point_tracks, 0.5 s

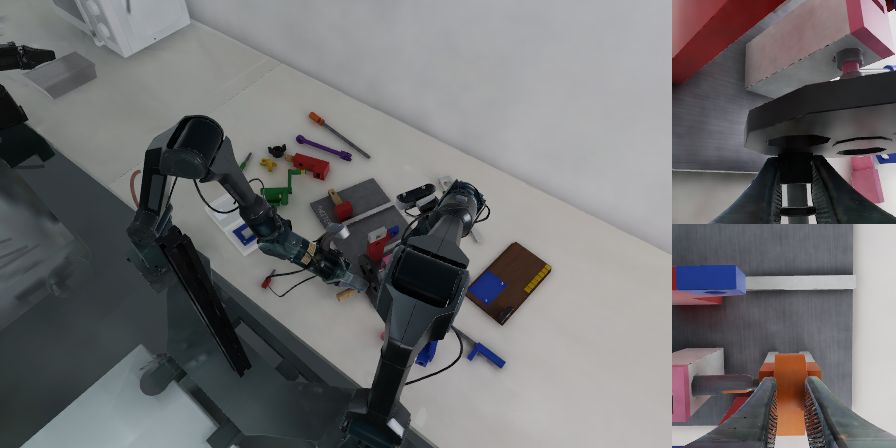R 185 45 961, -13 38 92, 88 -37 28, 16. L 53 131 975, 81 48 33, 34 8 -94, 18. Camera 907, 0 -58 -81
0: (441.0, 223.9, 0.851)
1: (414.5, 248.0, 0.956)
2: (428.4, 241.5, 0.966)
10: (314.9, 258.8, 0.934)
11: (363.4, 285.4, 0.957)
12: (356.7, 281.8, 0.992)

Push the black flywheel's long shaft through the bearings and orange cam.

0: (441.0, 224.0, 0.851)
1: (417.6, 246.5, 0.958)
2: (425.3, 242.9, 0.964)
10: (319.8, 256.0, 0.938)
11: (366.5, 281.5, 0.969)
12: (362.9, 279.7, 0.987)
